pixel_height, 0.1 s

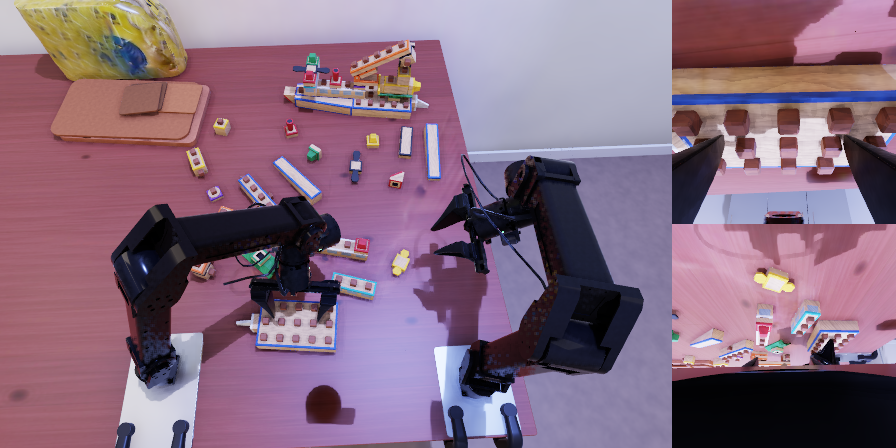R 190 696 336, -71 71 0, -1 -1 -100, 48. L -84 805 221, -3 87 -49, 100 -1 -7, 87. Camera 851, 0 88 47, 100 0 0

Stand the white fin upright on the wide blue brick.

R435238154502497498513 L296312057498499499501
